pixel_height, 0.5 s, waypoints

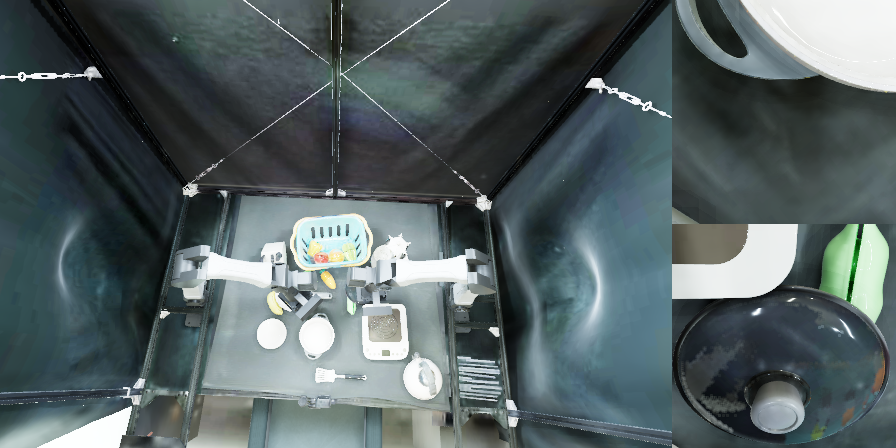R 103 1232 335, -15 99 7, -99 -14 -8, 46. L -146 1301 277, 20 96 -21, -70 -1 -72, 28. Camera 1331, 0 92 39, 100 0 0

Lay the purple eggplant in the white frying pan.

R362274107501499502500 L294297026499501502472
